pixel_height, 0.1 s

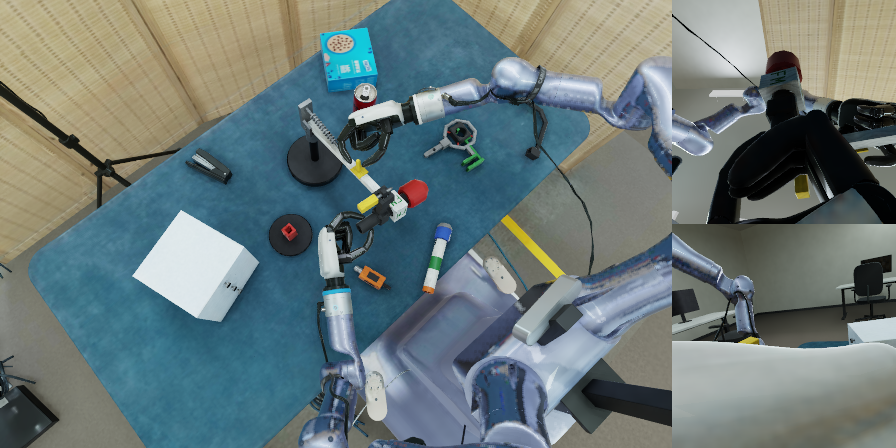R 43 670 333, -39 -9 -92, -91 17 37, 22, tips -22 95 110, -42 113 137, -31 76 72, -48 78 65, -63 79 55. L 66 758 235, 79 -33 52, -57 -9 81, 26, tips 10 94 114, 31 115 139, 28 79 84, 44 75 72, 59 76 62. Camera 920, 0 96 30, 100 0 0

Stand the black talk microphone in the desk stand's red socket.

R359163246502500498508t500500500i500499500 L367224162500500500474i500500500
